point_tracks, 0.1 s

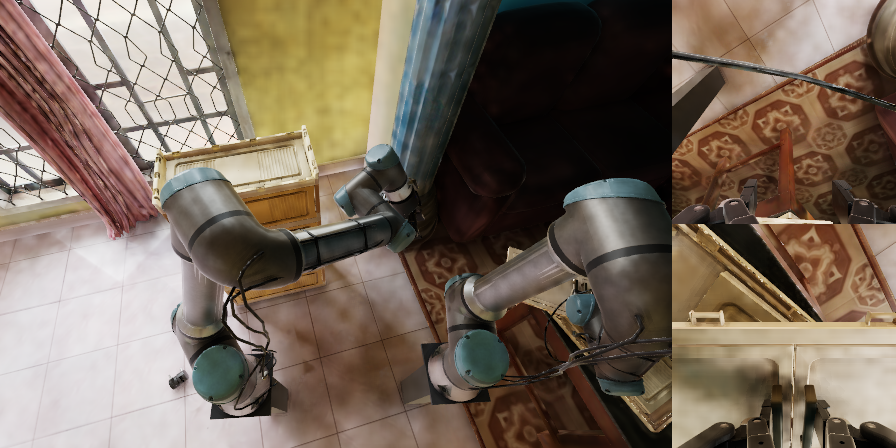R 776 233 1029, 18 9 98, -93 -31 20, 37. L 257 11 1008, 48 58 66, 26 -81 52, 64. Camera 1628, 0 -54 -84
0: (605.7, 303.4, 0.912)
1: (591.6, 300.9, 1.024)
2: (572.2, 294.4, 1.035)
10: (406.0, 203.7, 0.929)
11: (421.0, 216.8, 1.030)
12: (417.5, 239.0, 0.986)

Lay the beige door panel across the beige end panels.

0: (570.2, 282.3, 0.933)
1: (545.2, 277.4, 1.054)
2: (539.1, 277.9, 1.053)
10: (405.9, 203.7, 0.929)
11: (421.0, 216.7, 1.030)
12: (417.4, 239.1, 0.986)
